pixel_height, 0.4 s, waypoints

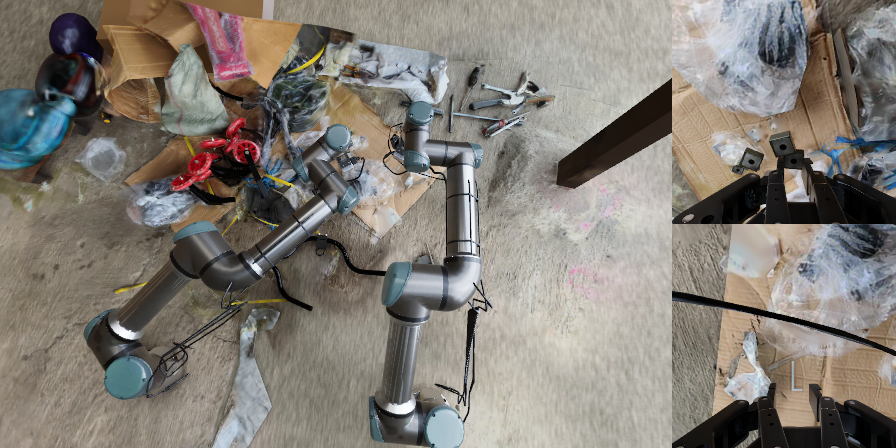R 251 1245 598, 4 100 4, -81 1 58, 41. L -11 1232 606, -6 95 30, -89 9 -44, 23. Camera 1344, 0 96 27, 100 0 0

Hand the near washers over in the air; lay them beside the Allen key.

R405157099500500500501 L344153140515510498477
